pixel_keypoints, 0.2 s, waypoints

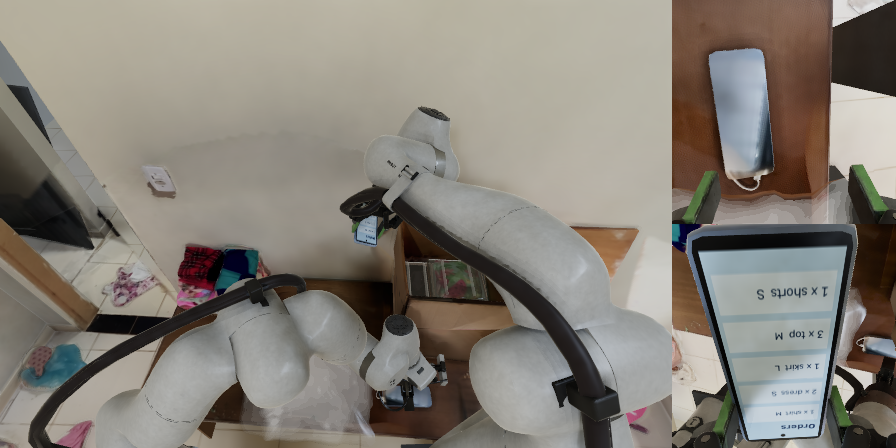R 78 17 910, -33 68 65, 94 22 25, 64. L 216 507 1062, 18 77 61, -6 63 -77, 90. Camera 1273, -3 -68 -73

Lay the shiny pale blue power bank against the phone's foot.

R550459498522508504538513494 L575719530574774539569715536
